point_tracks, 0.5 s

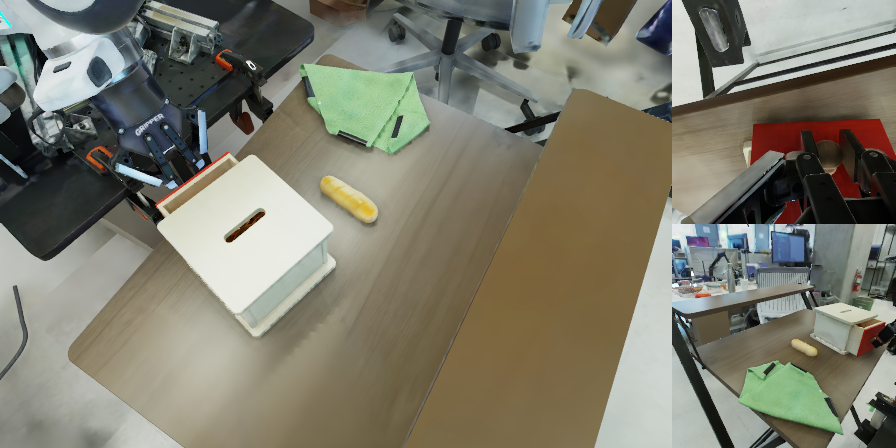R -197 -54 592, 34 70 63, 71 -63 31, 24. Camera 558, 0 -45 -89
0: (137.5, 108.8, 0.516)
1: (179.2, 194.1, 0.585)
2: (205.3, 175.0, 0.599)

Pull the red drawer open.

0: (117.1, 89.6, 0.529)
1: (168.4, 170.6, 0.600)
2: (180.1, 162.2, 0.606)
